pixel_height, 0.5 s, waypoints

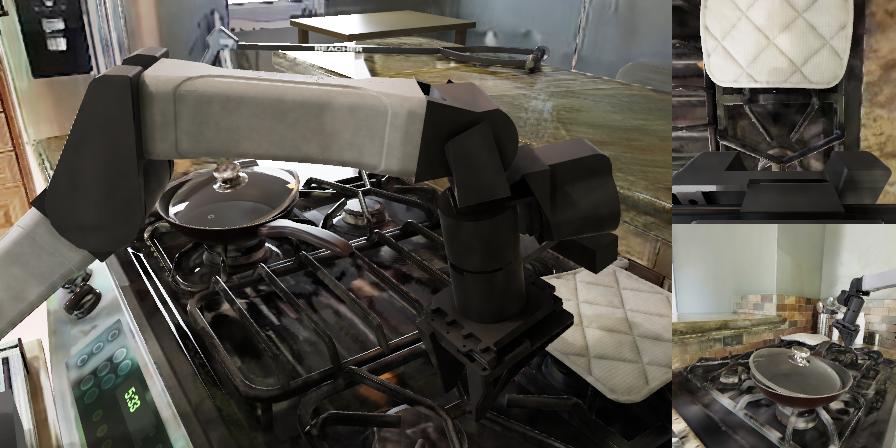R 114 371 391, 25 96 14, 50 0 -87, 38. Camera 445, 0 45 89, 100 0 0

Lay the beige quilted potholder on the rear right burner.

R453390081500500504510
